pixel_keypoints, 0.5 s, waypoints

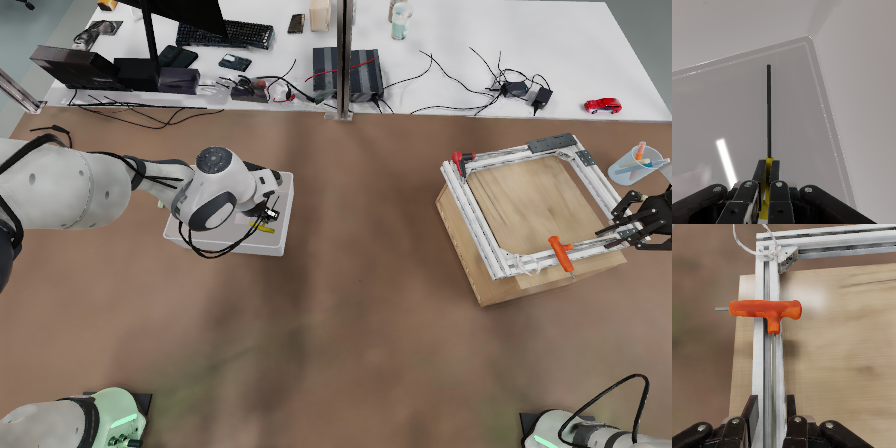R 575 30 659, -52 48 70, -20 -87 45, 27. L -215 -15 947, 8 33 94, 93 30 -19, 7. Camera 864, 0 -43 -90

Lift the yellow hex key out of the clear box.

R850471467784534468768499474 L415468484431493487425490485
